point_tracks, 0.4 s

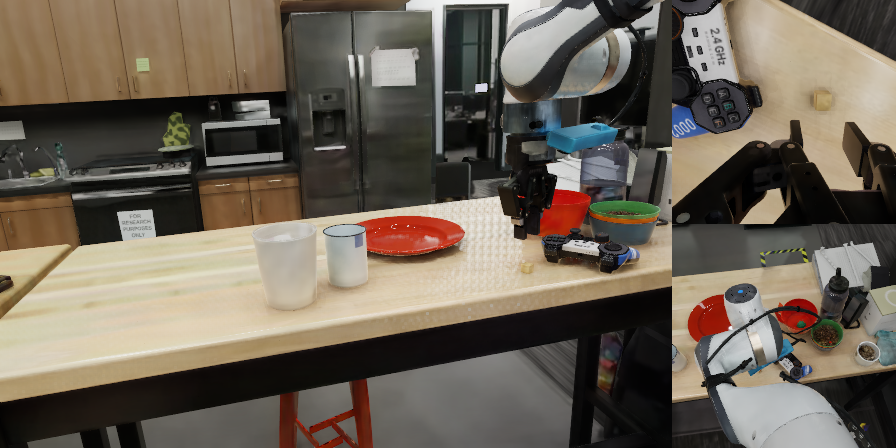R 327 10 784, 7 97 25, -81 20 -55, 35. Camera 314, -7 -96 -27
0: (529.6, 159.8, 0.754)
1: (536.5, 226.8, 0.799)
2: (517.7, 233.5, 0.769)

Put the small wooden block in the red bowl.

0: (529.9, 169.4, 0.745)
1: (536.7, 235.9, 0.792)
2: (517.6, 243.6, 0.763)
